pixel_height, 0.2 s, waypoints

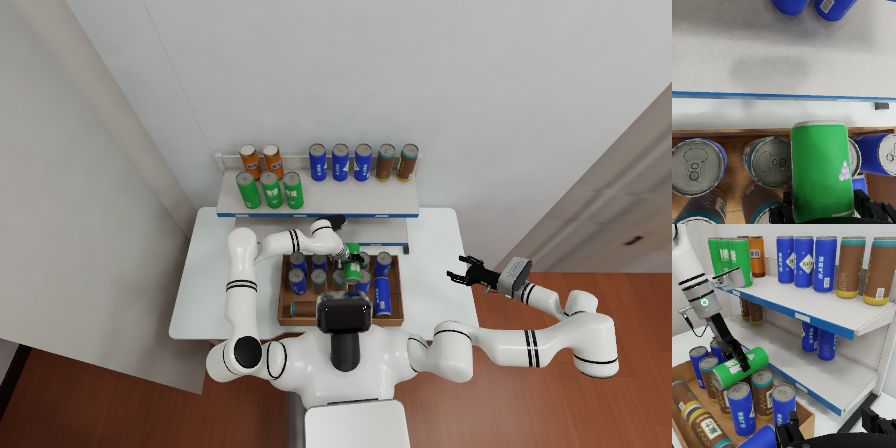R 372 992 439, -64 50 58, 67 0 74, 62. L 52 1134 517, 27 95 17, 96 -27 -1, 61. Camera 1319, 0 86 51, 100 0 0

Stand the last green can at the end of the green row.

R457267328500500500500 L352264178500500500501
